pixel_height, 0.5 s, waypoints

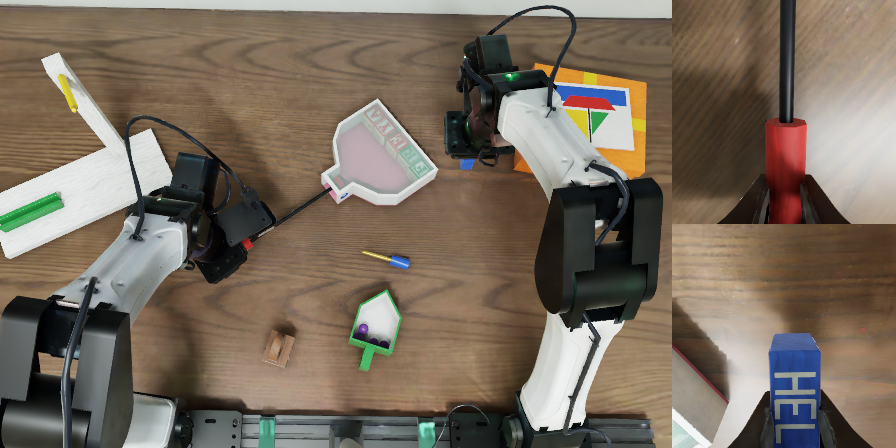R 231 831 423, 2 98 20, 100 -2 0, 18. L -151 858 247, 18 97 13, 59 0 -81, 16. Camera 892, 2 95 33, 100 -2 0

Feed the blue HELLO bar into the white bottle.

R396141156518563498482 L192288033498504500484
